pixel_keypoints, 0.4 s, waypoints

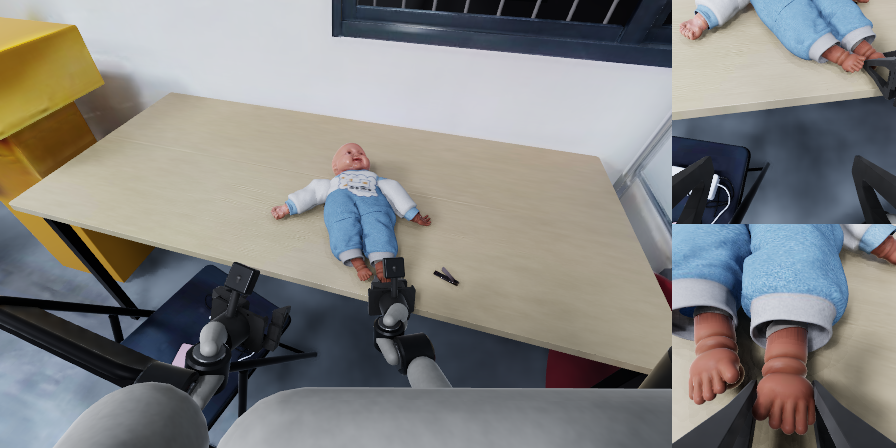R 115 135 806, -8 -39 92, 100 -6 6, 34. L -133 149 629, 36 -20 91, 91 30 -29, 89. Base. Camera 691, 0 -70 -71

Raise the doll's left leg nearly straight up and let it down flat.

R560626493539581495557580494 L388664500455633500407601500
